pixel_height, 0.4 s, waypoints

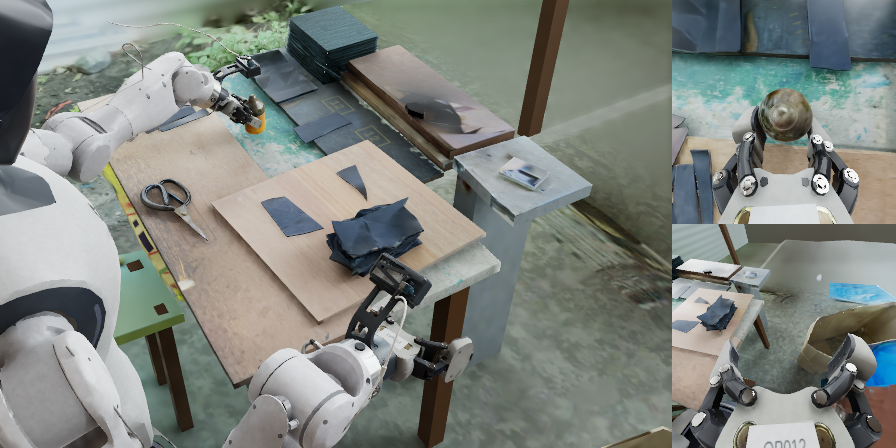R 128 744 647, 67 27 69, 72 -1 -70, 126. L -203 995 1523, 58 71 41, 58 0 -82, 56. Camera 1035, 0 66 75, 100 0 0

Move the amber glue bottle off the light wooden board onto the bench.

L253120034500500500485
